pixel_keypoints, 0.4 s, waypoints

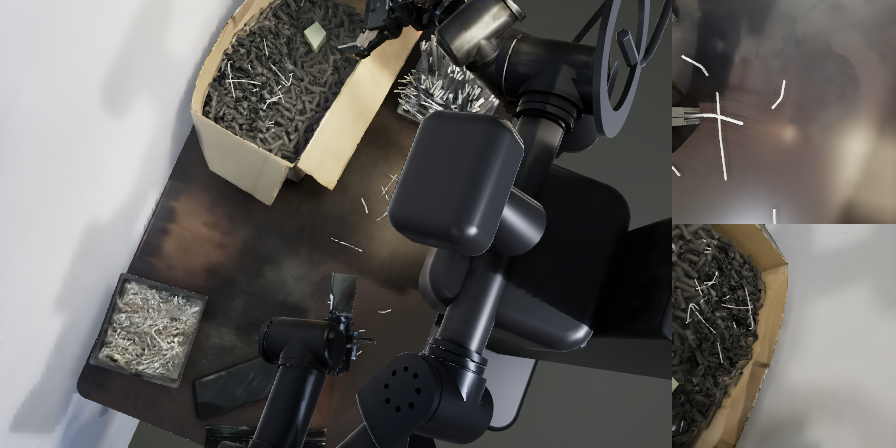R 7 -370 1167, -81 1 58, 12 -97 19, 107. L 3 241 1299, 0 16 99, 99 12 -2, 2. Camera 1356, 0 -17 -99

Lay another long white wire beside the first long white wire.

L507608502511611503503615502
